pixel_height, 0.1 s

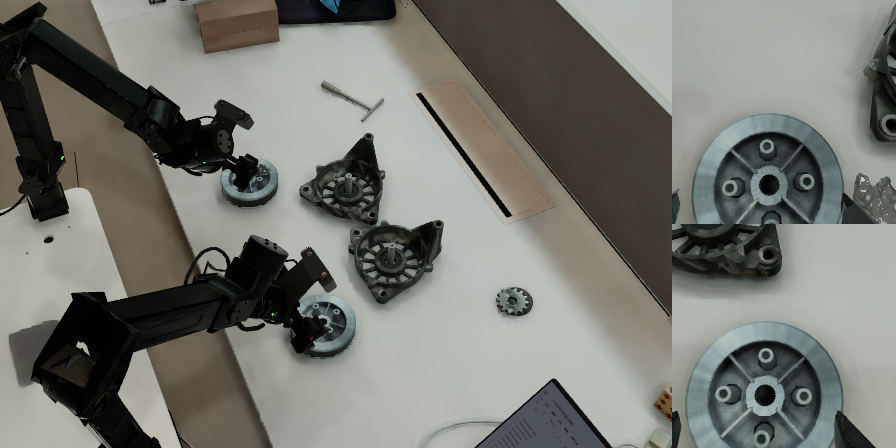R -44 1107 684, 57 75 32, 49 -1 -87, 78. L -185 1096 1005, 45 72 53, 78 -3 -62, 79. Camera 1182, 0 79 62, 100 0 0

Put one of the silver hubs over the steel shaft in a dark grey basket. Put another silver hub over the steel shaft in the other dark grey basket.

R312311074500500501499 L240163080498497505499
